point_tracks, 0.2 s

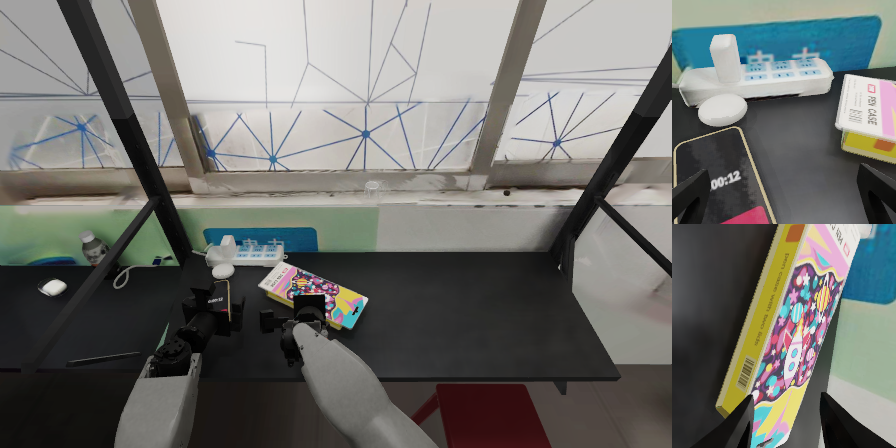R -55 198 772, -1 1 100, -3 -100 1, 41. L -273 185 818, 15 -37 92, 99 10 -12, 90. Base. Camera 747, -1 -76 -64
0: (308.8, 324.2, 0.652)
1: (312.9, 322.1, 0.772)
2: (312.1, 296.1, 0.772)
10: (199.4, 331.4, 0.708)
11: (246.3, 301.6, 0.812)
12: (204.2, 296.1, 0.825)
base: (0.000, 0.000, 0.000)

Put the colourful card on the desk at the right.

0: (310.4, 312.2, 0.672)
1: (314.4, 311.3, 0.792)
2: (313.7, 286.0, 0.792)
10: (199.5, 331.3, 0.708)
11: (246.2, 301.6, 0.812)
12: (204.4, 296.2, 0.825)
